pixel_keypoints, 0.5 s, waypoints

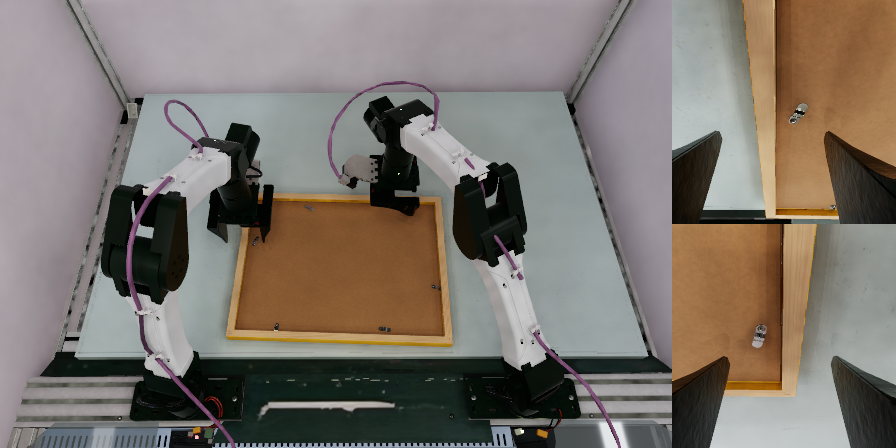R 155 -58 1080, -3 51 86, 2 -86 51, 75. L -194 23 1037, 1 43 90, 100 1 -2, 76. Camera 946, -1 -50 -86

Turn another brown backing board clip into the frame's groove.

R577411499569489498567433501 L398478501433518501386517501
